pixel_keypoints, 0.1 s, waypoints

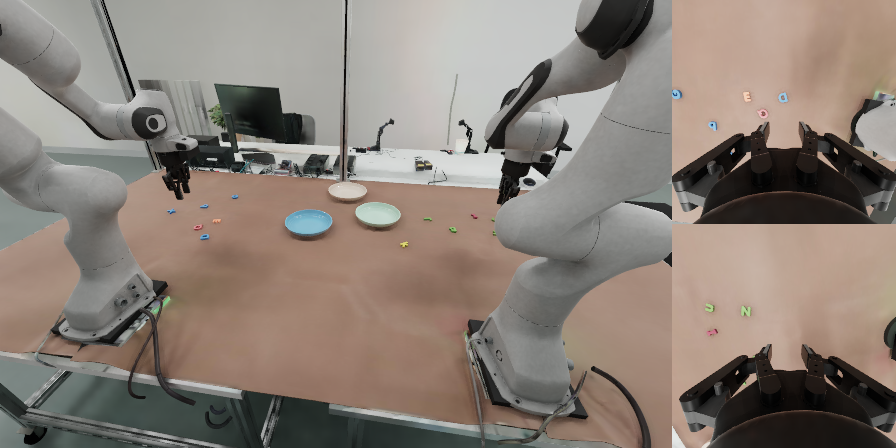R 565 -70 928, 0 85 53, -30 50 -81, 47. L -550 -115 983, 0 85 52, 2 52 -85, 46. Camera 625, 0 -85 -53

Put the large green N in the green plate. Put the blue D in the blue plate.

R676430548663472540667483550 L343420521348472521356460519
